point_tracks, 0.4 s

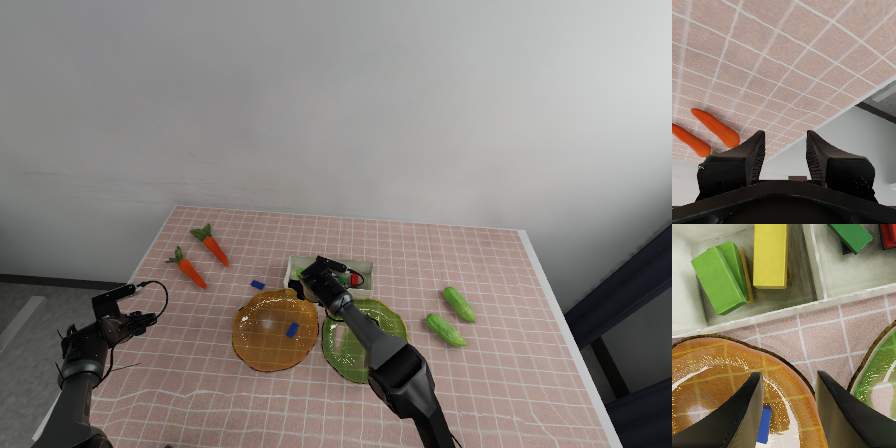R -62 209 910, -8 41 91, 95 30 -6, 35. L -509 252 788, -27 18 95, -90 31 -32, 36. Camera 903, 3 -68 -73
0: (315.1, 287.0, 0.801)
1: (305.4, 293.8, 0.911)
2: (323.4, 299.8, 0.908)
10: (112.2, 332.0, 0.675)
11: (118.9, 329.9, 0.779)
12: (143.6, 320.6, 0.797)

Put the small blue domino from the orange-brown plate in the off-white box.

0: (299.5, 300.9, 0.784)
1: (292.3, 306.0, 0.895)
2: (310.4, 313.4, 0.890)
10: (112.3, 332.0, 0.675)
11: (118.8, 330.0, 0.779)
12: (143.6, 320.6, 0.797)
